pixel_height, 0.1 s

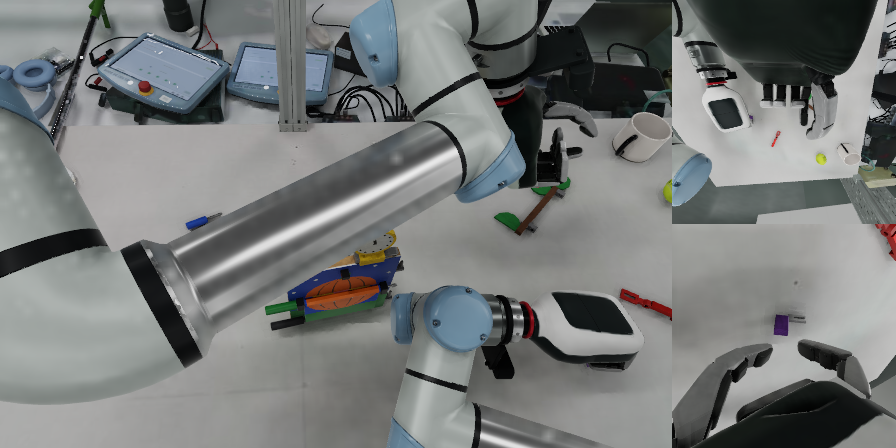R 475 731 212, 48 85 -23, 88 -46 13, 27, tips 25 109 203, 29 148 205, 11 102 144, -14 105 142, -31 108 141. L 399 478 453, 99 15 8, -13 97 -20, 24, tips -29 101 209, -31 139 211, -15 98 148, 10 103 143, 26 109 141. Camera 804, 4 85 52, 100 -4 0

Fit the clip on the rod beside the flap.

R591351057503505498506t500501499i500500500 L585141326500500500507t500501500i500499500r500500500l500500500
